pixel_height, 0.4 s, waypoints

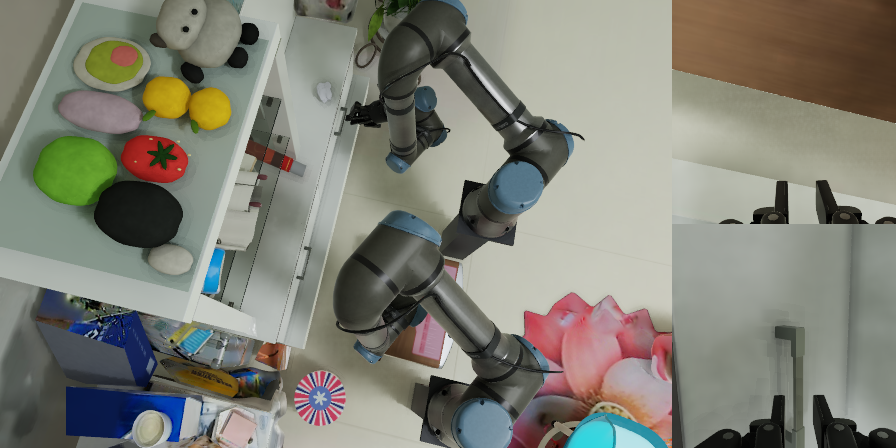R 52 1445 774, -69 71 16, 69 71 -16, 22. L 63 1509 211, -18 98 5, 0 5 -100, 22. Camera 1658, 0 96 27, 100 0 0

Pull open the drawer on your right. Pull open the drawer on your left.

R351120213500500500500 L340279162517454518501
